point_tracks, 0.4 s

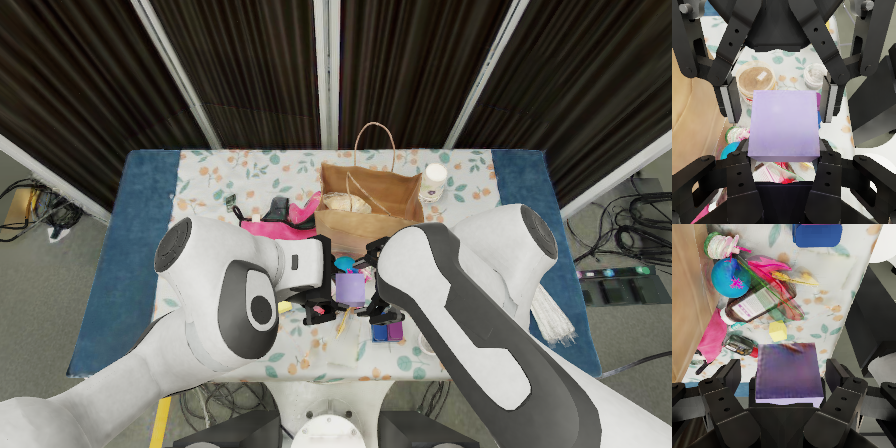R 43 115 653, -56 33 76, 1 92 -39, 75. L 7 121 656, 59 30 75, 1 92 -38, 46. Camera 872, -2 -38 -92
0: (407.5, 272.9, 0.562)
1: (359.1, 262.7, 0.672)
2: (361.1, 314.8, 0.635)
10: (295.4, 278.2, 0.566)
11: (340.1, 309.1, 0.643)
12: (339.6, 273.1, 0.668)

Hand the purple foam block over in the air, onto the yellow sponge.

0: (408.2, 275.8, 0.562)
1: (360.0, 264.7, 0.672)
2: (362.0, 316.8, 0.636)
10: (295.7, 277.6, 0.566)
11: (340.3, 305.8, 0.646)
12: (339.8, 275.2, 0.667)
